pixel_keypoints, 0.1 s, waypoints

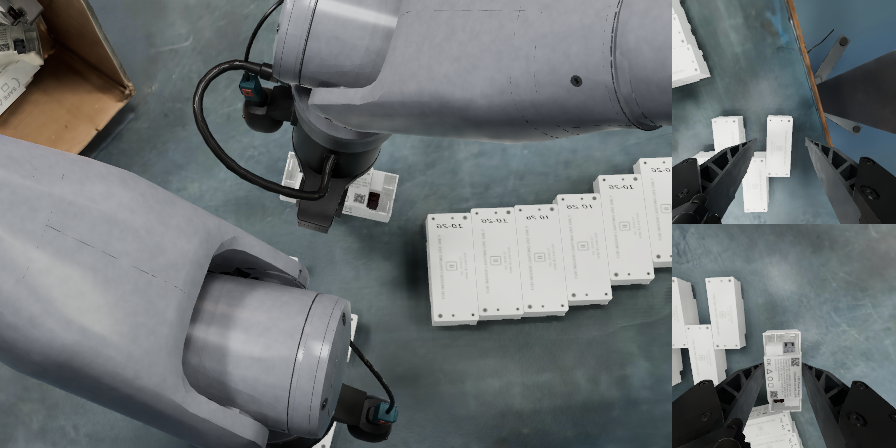R -6 -36 849, -8 30 95, 25 -92 31, 37. L -31 152 785, 8 32 94, -22 93 -30, 58. Camera 857, 0 -30 -95

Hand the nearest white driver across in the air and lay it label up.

R485358510480477512493405506 L451752503446853505470718503
